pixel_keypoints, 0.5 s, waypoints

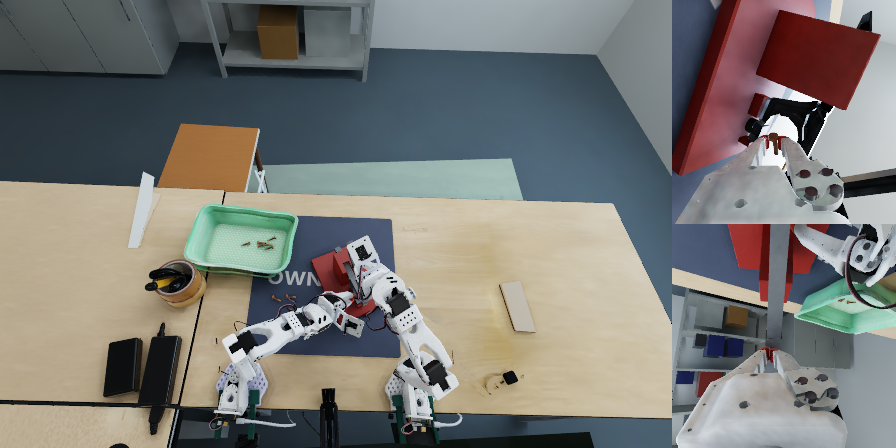R 40 93 746, -41 -31 86, -87 43 -25, 0. L 36 172 840, 73 -22 65, 18 -86 -48, 8. Camera 871, 2 -52 -85

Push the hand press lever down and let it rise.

R550607485522559483514566483 L453628468489591491488602486
